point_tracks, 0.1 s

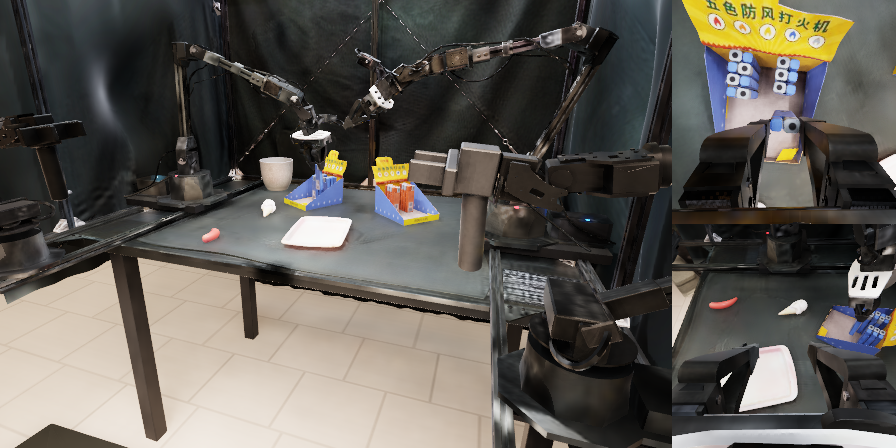R 37 -255 1001, -77 45 44, 34 -29 89, 45. L -58 -182 1258, 28 82 50, 71 18 -69, 24. Camera 350, 0 -95 -32
0: (389.9, 95.5, 0.948)
1: (346.5, 124.6, 0.972)
2: (354.4, 123.0, 1.030)
10: (305.8, 131.7, 1.198)
11: (322.4, 167.4, 1.243)
12: (313.1, 166.4, 1.273)

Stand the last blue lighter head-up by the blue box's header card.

0: (389.9, 95.4, 0.948)
1: (346.4, 124.5, 0.971)
2: (354.5, 123.0, 1.030)
10: (307.5, 136.6, 1.208)
11: (320.9, 171.9, 1.260)
12: (316.8, 171.2, 1.274)
